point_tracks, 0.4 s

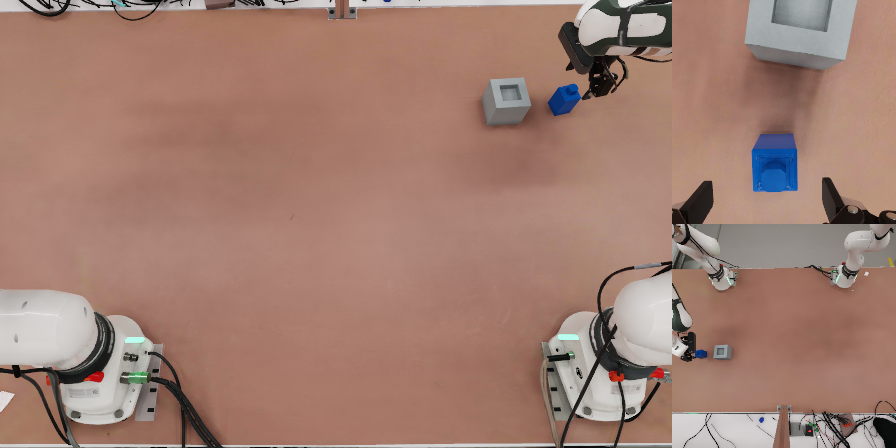R 605 -350 1127, 1 36 93, -24 -91 35, 90. Camera 1042, -2 -36 -93
0: (602.8, 50.0, 1.015)
1: (586.4, 102.2, 1.107)
2: (567.7, 67.3, 1.146)

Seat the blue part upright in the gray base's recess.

0: (589.3, 66.5, 1.073)
1: (573.2, 111.5, 1.169)
2: (558.8, 84.1, 1.200)
